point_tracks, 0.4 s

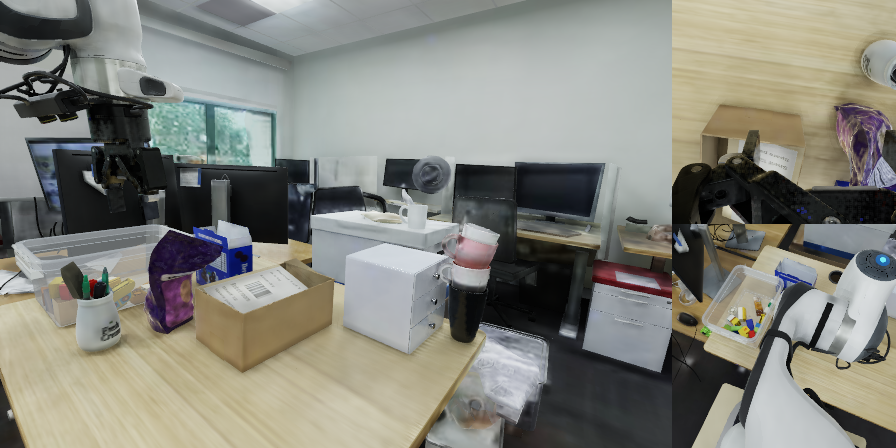R -315 -12 507, 1 97 24, -86 -12 50, 90. Camera 360, 3 -98 -19
0: (121.5, 137.0, 0.478)
1: (154.6, 220.7, 0.480)
2: (116.0, 212.9, 0.535)

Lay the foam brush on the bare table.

0: (90.1, 139.6, 0.483)
1: (118.3, 220.1, 0.494)
2: (108.5, 214.5, 0.541)
